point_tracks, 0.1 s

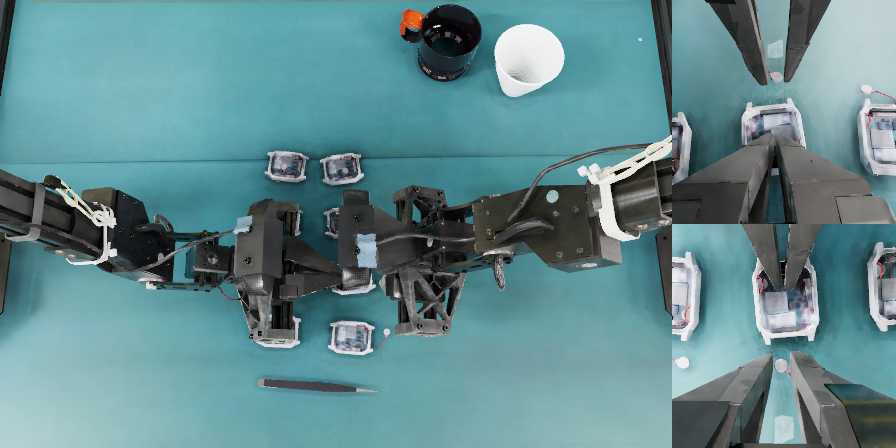R 57 59 767, -41 26 88, 1 -96 28, 6. L 3 61 777, 91 12 40, -1 96 -27, 0. Camera 783, -1 -28 -96
0: (444.2, 252.5, 0.661)
1: (386.5, 286.8, 0.763)
2: (386.2, 264.6, 0.770)
10: (237.9, 266.3, 0.728)
11: (338.7, 285.3, 0.774)
12: (338.8, 268.2, 0.779)

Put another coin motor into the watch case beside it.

0: (413.1, 247.2, 0.658)
1: (357.6, 279.5, 0.760)
2: (357.6, 262.1, 0.765)
